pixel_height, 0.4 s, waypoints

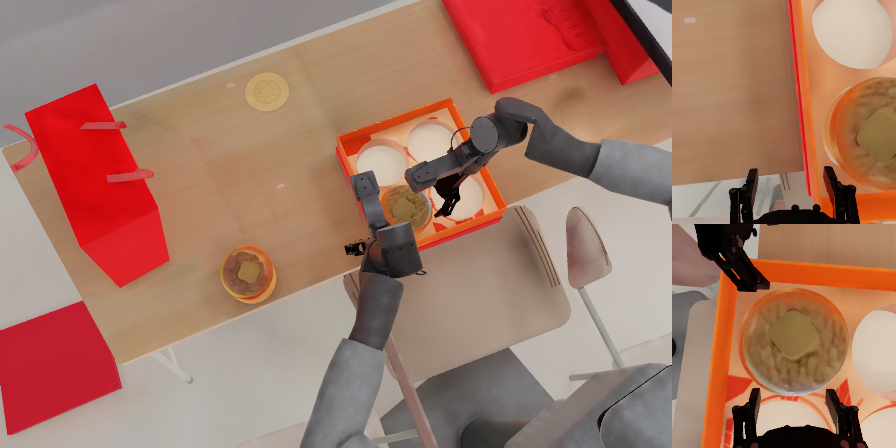R 183 1209 455, -35 92 -17, -43 0 90, 70. L 49 1209 356, -11 93 34, 95 1 30, 70. Camera 1288, -2 95 31, 100 2 0

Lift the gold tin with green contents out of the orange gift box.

R431199077 L371242077
